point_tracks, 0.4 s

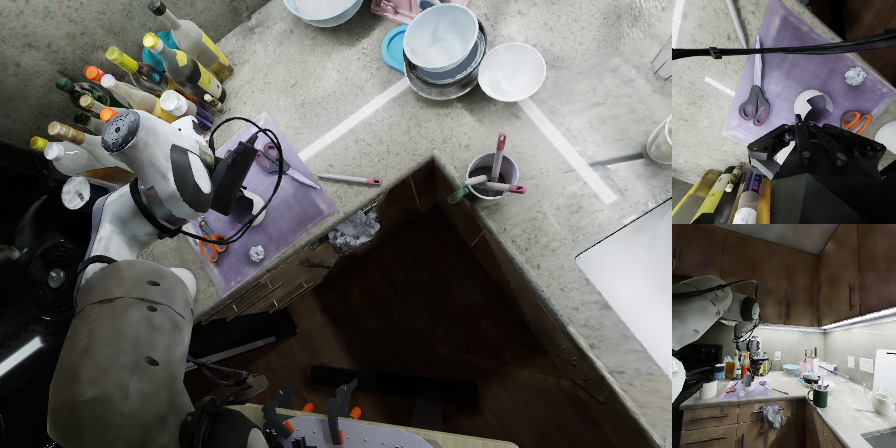R -217 -82 872, 26 15 95, -42 91 -3, 3. Camera 852, -26 -14 -96
0: (209.4, 173.4, 0.757)
1: (242.0, 183.1, 0.872)
2: (237.6, 192.5, 0.871)

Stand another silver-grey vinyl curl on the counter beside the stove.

0: (200.5, 172.6, 0.742)
1: (234.5, 183.3, 0.857)
2: (230.7, 191.5, 0.856)
